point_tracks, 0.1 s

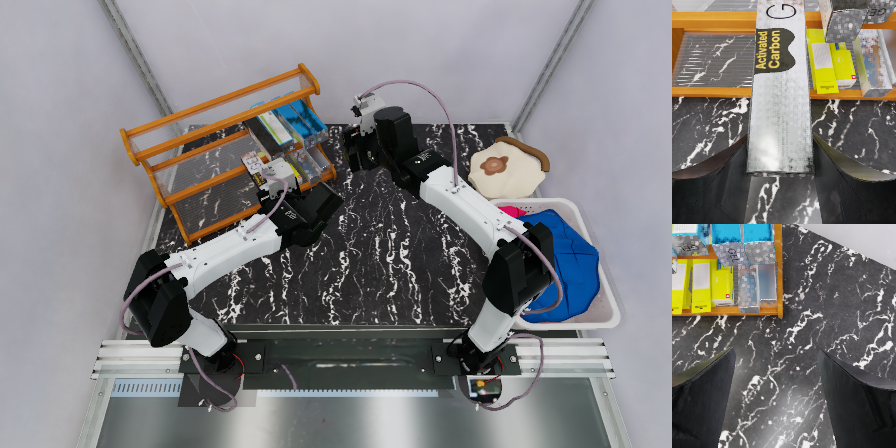R 54 -178 894, -45 -44 78, 86 -44 25, 67. L -143 -54 883, -49 -53 69, 85 -45 26, 44. Camera 941, -2 -51 -86
0: (385.4, 166.5, 0.801)
1: (342.7, 157.6, 0.883)
2: (373.2, 143.7, 0.905)
10: (297.2, 228.3, 0.800)
11: (288.3, 195.6, 0.891)
12: (264.4, 207.3, 0.875)

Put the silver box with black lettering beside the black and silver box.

0: (385.4, 166.4, 0.801)
1: (342.5, 157.7, 0.883)
2: (373.4, 143.5, 0.905)
10: (285.2, 208.3, 0.818)
11: (275.5, 177.2, 0.904)
12: (255.7, 186.3, 0.891)
